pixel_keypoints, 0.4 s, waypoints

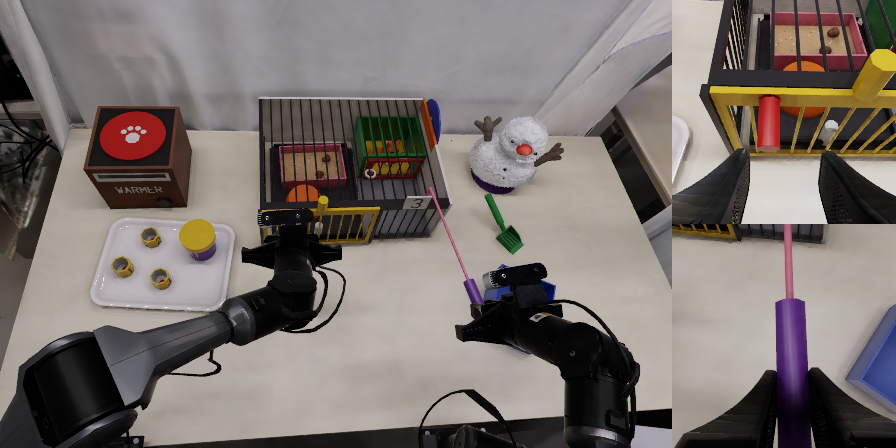R 238 138 692, -21 -3 98, 97 -16 21, 17. L -81 24 777, -11 -34 93, 99 -2 11, 38. Camera 867, 10 -48 -87

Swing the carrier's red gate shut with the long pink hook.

R695578541638568533649563530 L454561495466515495437516494
